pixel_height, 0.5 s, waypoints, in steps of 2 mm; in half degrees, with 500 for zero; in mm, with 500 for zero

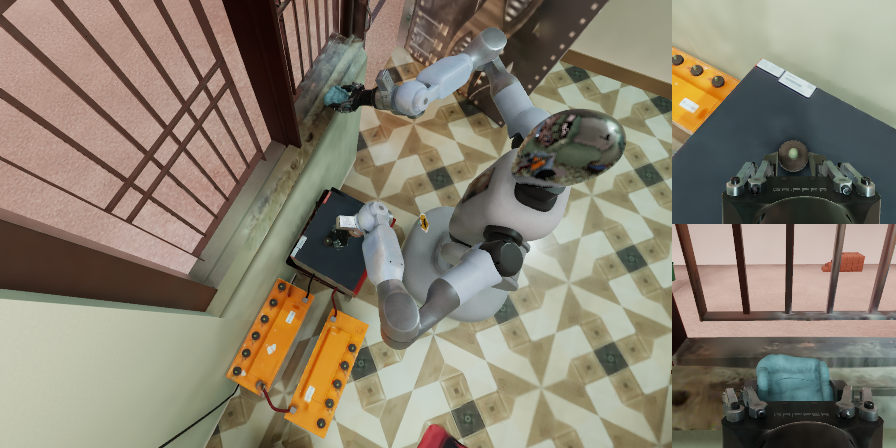R -10 925 760, -80 47 39, 43 0 90, 71. L -29 1213 320, -50 86 -4, -7 0 100, 35. Camera 1846, 0 95 31, 100 0 0

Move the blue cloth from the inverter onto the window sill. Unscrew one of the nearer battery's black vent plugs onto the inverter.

R333098460500500500494 L328241317500500500495
